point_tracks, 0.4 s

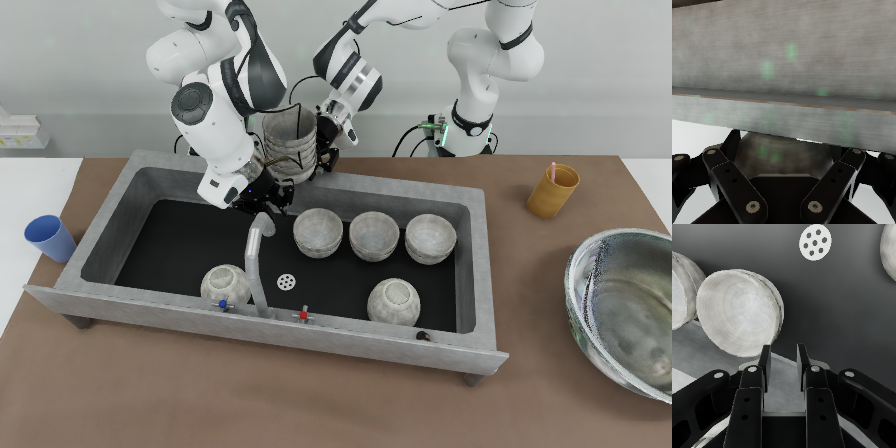R -127 -25 924, 26 46 85, -95 26 15, 26. L -102 -125 1022, -47 77 -43, 88 40 -25, 86. Camera 895, 2 -58 -81
0: (254.3, 182.4, 0.823)
1: (287.6, 209.8, 0.921)
2: (268.0, 215.4, 0.928)
10: (318.2, 138.0, 1.074)
11: (312.8, 180.1, 1.009)
12: (275.2, 163.9, 1.036)

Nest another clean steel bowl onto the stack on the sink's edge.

0: (263.6, 193.4, 0.839)
1: (296.2, 218.7, 0.936)
2: (276.9, 224.2, 0.944)
10: (318.1, 137.9, 1.074)
11: (312.0, 179.8, 1.009)
12: (275.9, 164.2, 1.035)
